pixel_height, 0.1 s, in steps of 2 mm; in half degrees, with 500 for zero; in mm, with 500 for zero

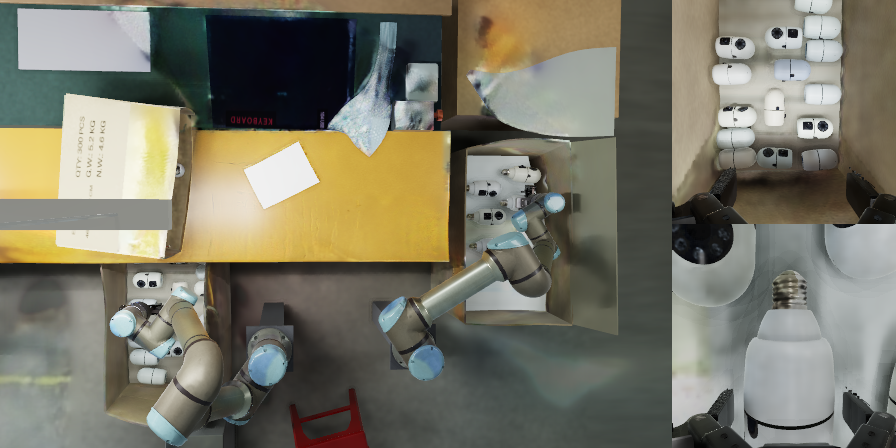R 992 2484 -20, 1 100 0, 1 0 100, 87. L -486 2148 -376, 0 100 0, -100 0 0, 87. Camera 2660, 8 100 -4, 100 -8 0

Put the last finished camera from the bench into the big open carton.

R526203103500500500501 L147306256500500500499
